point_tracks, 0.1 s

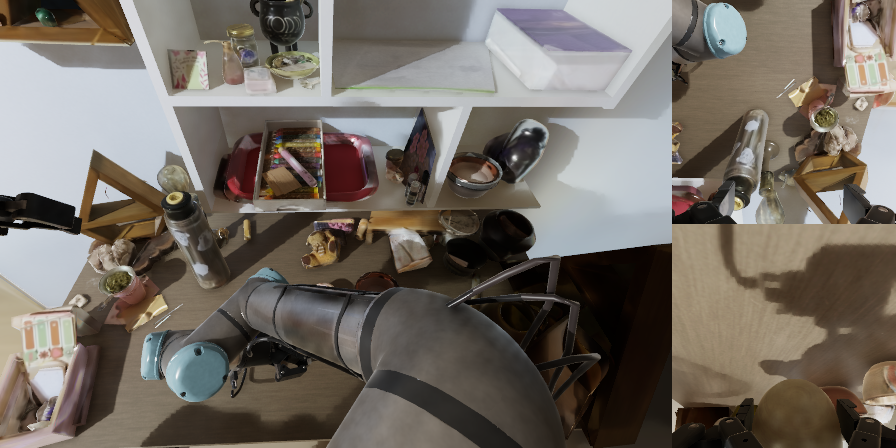R -51 256 704, 81 12 57, -31 -73 60, 70. L -395 5 430, -5 23 97, -100 2 -6, 87. Camera 765, 3 -64 -76
0: (261.5, 345.3, 0.635)
1: (318.7, 360.5, 0.676)
2: (307.7, 321.4, 0.731)
10: (-59.4, 200.7, 0.313)
11: (1.1, 228.1, 0.427)
12: (84.9, 226.8, 0.433)

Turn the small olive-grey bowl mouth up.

0: (262.1, 348.2, 0.646)
1: (315.7, 353.9, 0.699)
2: (309.7, 332.4, 0.730)
10: (-59.4, 200.6, 0.313)
11: (1.1, 228.1, 0.427)
12: (84.9, 226.7, 0.433)
